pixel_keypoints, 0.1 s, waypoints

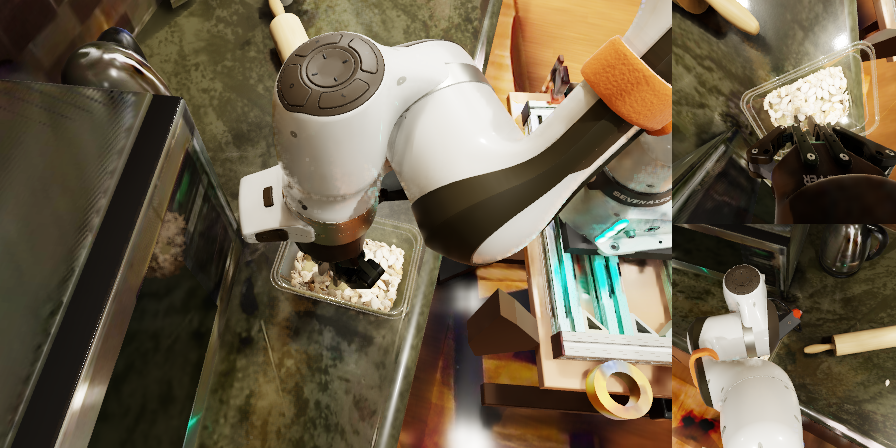R -4 62 604, 0 46 89, 77 56 -30, 22. Camera 606, -1 -46 -89

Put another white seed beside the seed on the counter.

R496508509485554509512586506
